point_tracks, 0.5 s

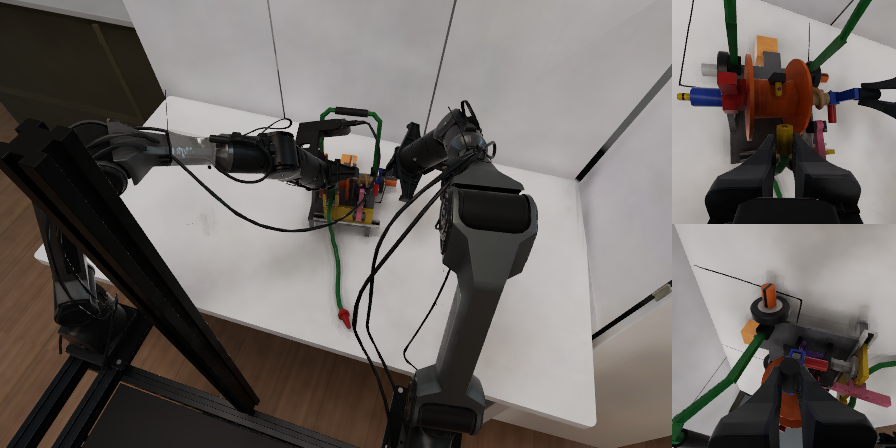R 121 -111 879, -38 18 91, -14 96 -25, 15. L -10 -90 852, 38 9 92, 93 1 -38, 14. Camera 799, 0 -57 -82
0: (424.3, 153.6, 0.770)
1: (393.0, 164.9, 0.883)
2: (391.2, 180.0, 0.874)
10: (305.9, 168.3, 0.742)
11: (339.1, 180.6, 0.846)
12: (323.9, 181.1, 0.859)

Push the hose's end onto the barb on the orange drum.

0: (424.3, 153.7, 0.770)
1: (392.6, 168.2, 0.881)
2: (391.6, 176.8, 0.876)
10: (310.0, 154.2, 0.762)
11: (336.9, 176.0, 0.868)
12: (328.1, 176.7, 0.875)
